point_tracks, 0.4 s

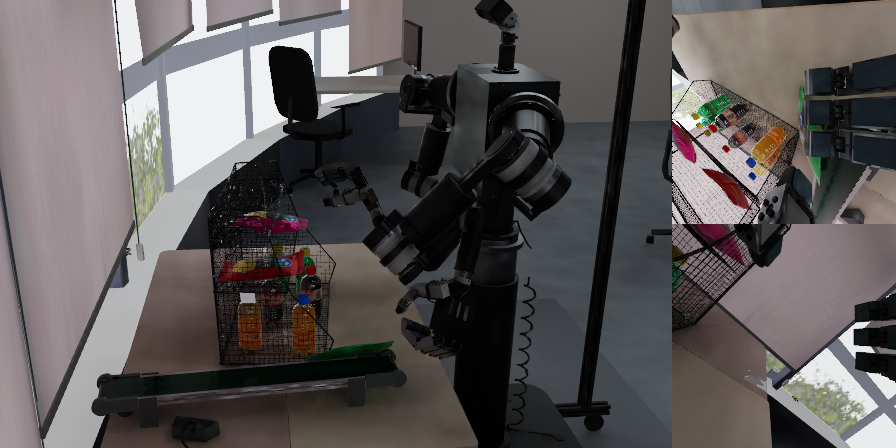R -30 -91 2422, -92 39 0, 16 36 -92, 114, tips -112 -40 144, -161 -173 131, -136 -195 131, -109 -214 123. L 156 227 1795, -71 -1 70, 21 95 22, 20, tips -113 71 126, -95 95 123, -71 113 122, -48 131 115. Camera 1002, 0 -94 -34
0: (361.0, 181.2, 2.422)
1: (323.7, 189.2, 2.483)
2: (329.7, 202.7, 2.360)
3: (-0.112, -0.040, 0.144)
4: (-0.161, -0.173, 0.131)
5: (-0.136, -0.195, 0.131)
6: (-0.109, -0.214, 0.123)
10: (442.4, 324.2, 1.711)
11: (403.1, 326.8, 1.799)
12: (400.0, 311.3, 1.790)
13: (-0.113, 0.071, 0.126)
14: (-0.095, 0.095, 0.123)
15: (-0.071, 0.113, 0.122)
16: (-0.048, 0.131, 0.115)

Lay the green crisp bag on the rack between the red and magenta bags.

0: (360.9, 181.3, 2.422)
1: (323.7, 189.2, 2.483)
2: (329.7, 202.8, 2.360)
10: (445.2, 309.5, 1.746)
11: (411.6, 337.0, 1.816)
12: (400.3, 310.8, 1.822)
13: (-0.113, 0.065, 0.131)
14: (-0.110, 0.114, 0.132)
15: (-0.086, 0.134, 0.132)
16: (-0.062, 0.152, 0.124)
